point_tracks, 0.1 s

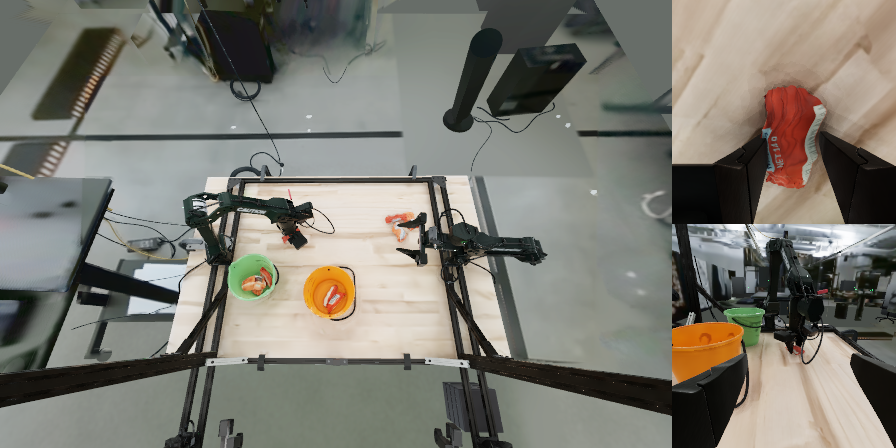R 217 46 899, -99 -9 5, 10 -93 35, 80. L -184 49 1103, 1 39 92, 63 71 -31, 36. Camera 1044, -1 -39 -92
0: (435.6, 240.8, 0.893)
1: (399.5, 251.6, 0.881)
2: (400.1, 223.8, 0.917)
10: (286.5, 224.4, 0.992)
11: (295.7, 240.5, 1.094)
12: (288.0, 230.9, 1.111)

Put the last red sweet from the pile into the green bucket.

0: (435.5, 240.8, 0.893)
1: (399.5, 251.6, 0.882)
2: (400.0, 223.8, 0.917)
10: (285.9, 223.6, 0.983)
11: (292.6, 236.9, 1.090)
12: (289.9, 233.4, 1.096)
